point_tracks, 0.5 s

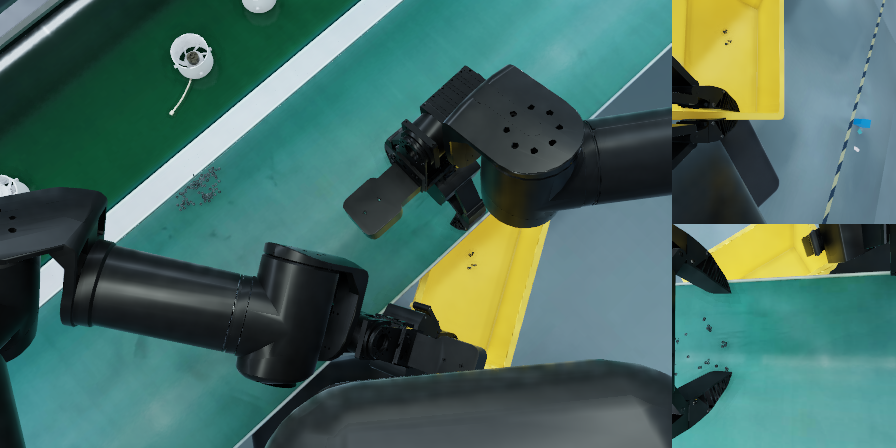R 126 -38 780, 9 27 96, -66 -70 26, 94. L 155 177 801, 60 28 75, -31 95 -10, 4. Camera 755, 0 -17 -99
0: (436.9, 162.2, 0.665)
1: (461.0, 225.6, 0.766)
2: (400.6, 166.4, 0.795)
10: (403.8, 342.4, 0.712)
11: (446.4, 362.0, 0.800)
12: (451.5, 344.9, 0.803)

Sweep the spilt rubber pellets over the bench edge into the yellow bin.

0: (470.3, 198.7, 0.660)
1: (490.6, 258.1, 0.760)
2: (428.4, 197.5, 0.790)
10: (403.7, 342.3, 0.712)
11: (446.8, 360.5, 0.800)
12: (451.0, 346.3, 0.802)
